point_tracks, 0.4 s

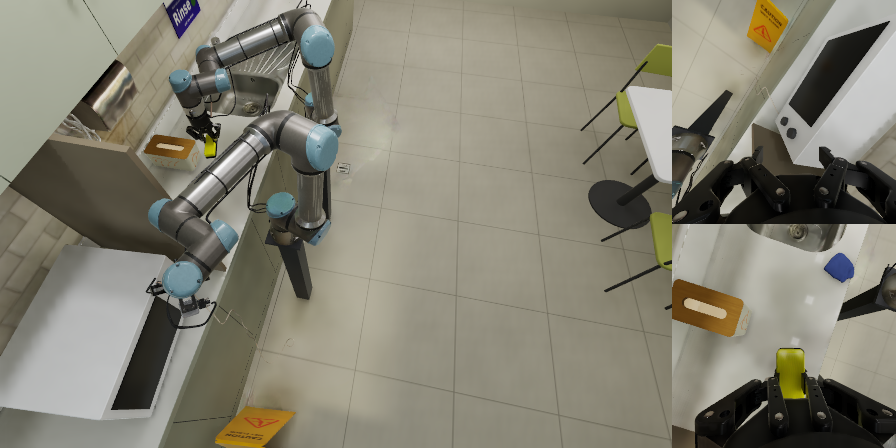R -533 -346 1386, 1 49 87, 99 -11 5, 34. L -456 175 957, -44 19 88, -85 22 -47, 88. Camera 1293, 0 -49 -87
0: (200.1, 120.9, 1.281)
1: (204.2, 143.1, 1.384)
2: (217.0, 141.9, 1.387)
10: (181.5, 282.6, 0.852)
11: (160.5, 289.5, 0.932)
12: (200.0, 278.2, 0.983)

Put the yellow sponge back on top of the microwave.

0: (200.1, 120.9, 1.281)
1: (208.1, 142.7, 1.385)
2: (213.0, 142.2, 1.386)
10: (221.3, 245.8, 0.945)
11: (206.2, 256.4, 1.040)
12: (237.7, 240.9, 1.076)
